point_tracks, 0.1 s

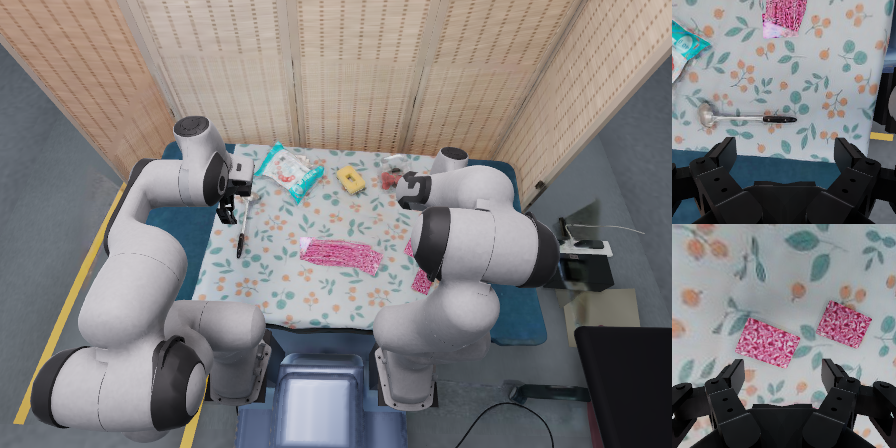R 292 24 1215, -4 63 77, -6 77 -64, 69. L -277 -47 1028, 2 45 89, -2 89 -45, 85. Camera 1205, 0 -46 -89
0: (434.7, 206.8, 1.122)
1: (424.5, 221.1, 1.243)
2: (426.9, 242.4, 1.187)
10: (222.5, 183.1, 0.921)
11: (232.5, 224.0, 1.004)
12: (237.8, 190.7, 1.051)

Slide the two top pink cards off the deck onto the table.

0: (436.3, 206.1, 1.107)
1: (425.9, 219.1, 1.233)
2: (429.0, 244.5, 1.166)
